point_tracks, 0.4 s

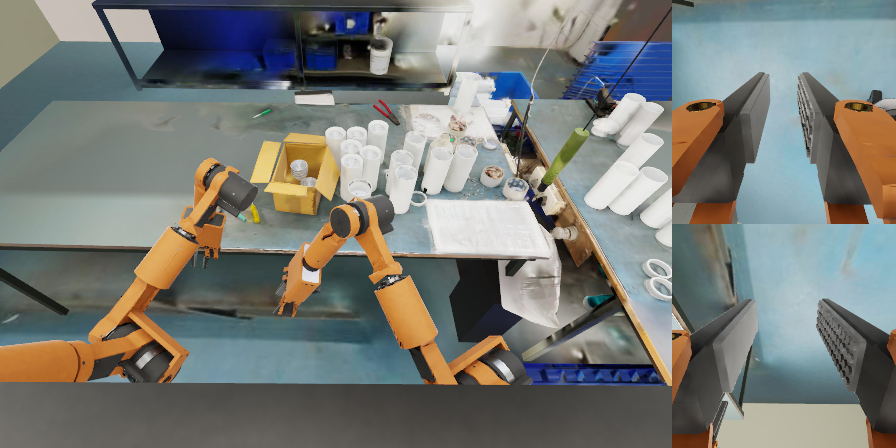R -125 175 718, -42 55 72, 0 79 -61, 40. L -344 94 809, -36 58 73, 93 23 28, 18. Base. Camera 943, 0 -61 -79
0: (298.4, 279.3, 0.632)
1: (281.7, 289.8, 0.737)
2: (278.8, 315.1, 0.700)
10: (202.4, 235.2, 0.721)
11: (207.8, 262.8, 0.814)
12: (191.8, 259.8, 0.803)
base: (0.000, 0.000, 0.000)

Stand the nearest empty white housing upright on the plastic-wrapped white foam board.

0: (298.5, 279.3, 0.632)
1: (281.8, 289.4, 0.738)
2: (278.7, 315.6, 0.699)
10: (202.4, 235.2, 0.721)
11: (208.1, 262.8, 0.814)
12: (191.6, 259.8, 0.803)
base: (0.017, -0.010, 0.000)
